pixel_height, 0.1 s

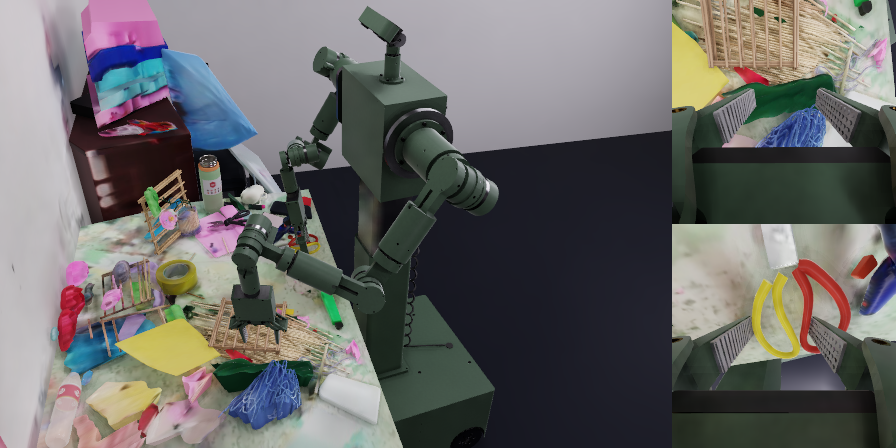R -101 1249 1683, 17 99 0, -1 0 100, 68. L -190 1137 1140, 1 96 26, 100 0 -5, 74. Base. Head 0 52. Camera 1288, 0 56 83, 100 0 0

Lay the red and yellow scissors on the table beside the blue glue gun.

R306250028500500500483 L262339151500500500502 B500500500 E500499
